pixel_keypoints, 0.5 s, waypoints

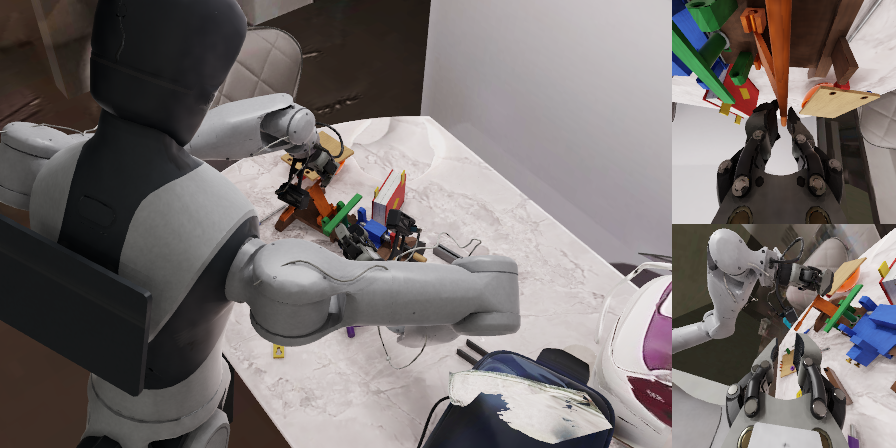R 15 13 1667, -50 -66 56, 53 28 80, 22. L -20 -110 1877, 33 40 86, -79 -38 48, 8. Camera 1398, 0 -69 -72

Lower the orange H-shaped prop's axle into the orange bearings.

R539571500501504498514515501 L453385524481428511487429511
